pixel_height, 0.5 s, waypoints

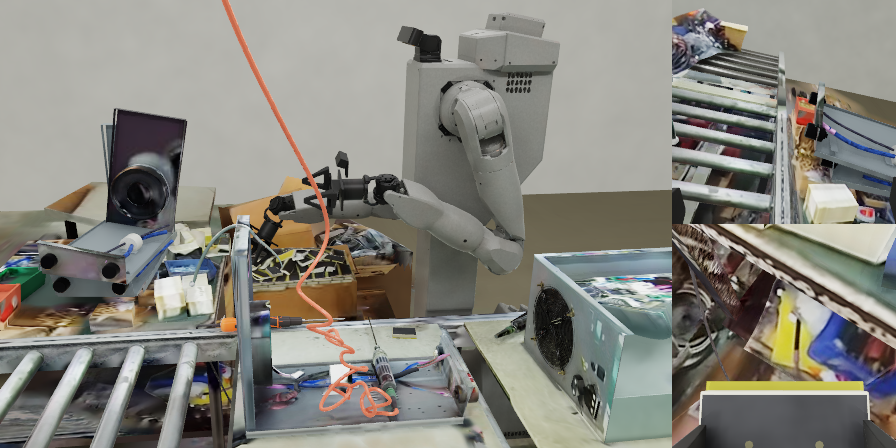R -292 818 1878, -49 77 -41, -64 1 77, 63. L -75 451 1487, -100 -1 -10, -9 -26 96, 89. Camera 914, 0 34 94, 100 0 0

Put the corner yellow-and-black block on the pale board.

R258276126497466505494 L307190464500500500500
